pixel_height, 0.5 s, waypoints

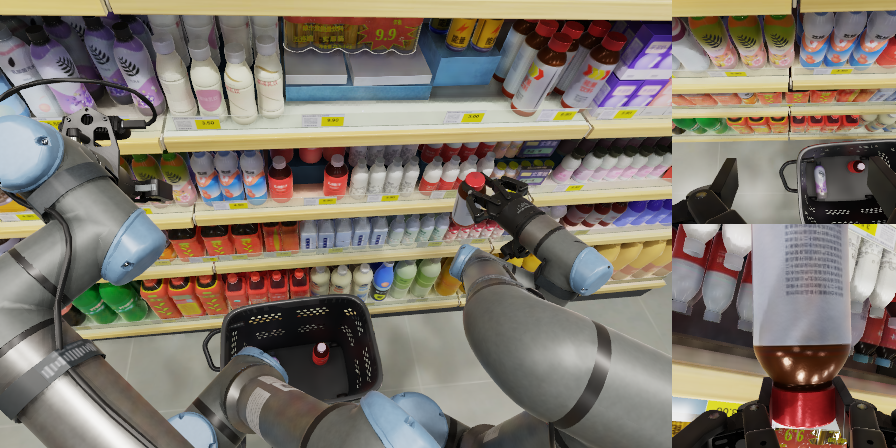R 362 664 582, -41 25 87, -85 24 -47, 41. L -309 571 425, -6 87 49, 99 0 11, 87. Camera 619, 6 82 56, 100 -7 0

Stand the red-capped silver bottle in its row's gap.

R565123123526541515461
